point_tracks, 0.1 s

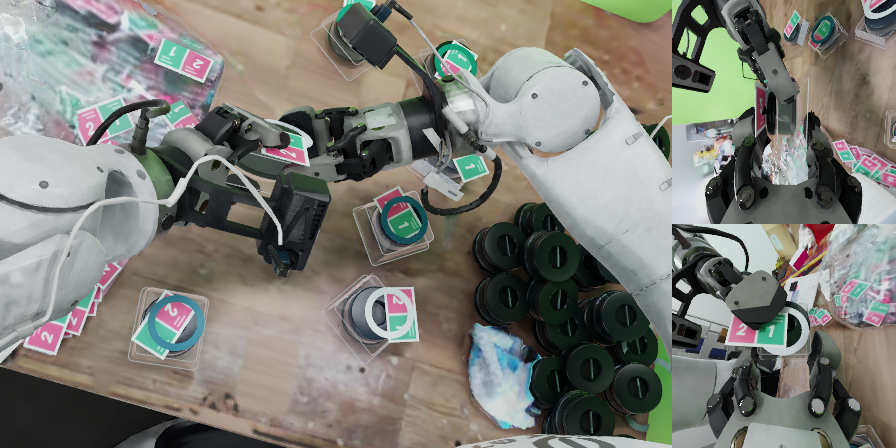R -47 -60 716, -97 23 -5, -16 -48 86, 71. L -72 -61 694, 49 -25 84, -31 84 44, 46. Camera 861, 27 -26 -92
0: (411.2, 129.7, 0.722)
1: (290.4, 180.1, 0.677)
2: (280.5, 139.9, 0.755)
10: (165.3, 184.1, 0.594)
11: (245.5, 187.9, 0.708)
12: (265.4, 122.4, 0.679)

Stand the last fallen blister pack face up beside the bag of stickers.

0: (411.2, 129.7, 0.722)
1: (288.0, 170.4, 0.694)
2: (282.6, 148.1, 0.738)
10: (165.4, 184.2, 0.594)
11: (251.2, 169.6, 0.700)
12: (259.5, 141.8, 0.688)
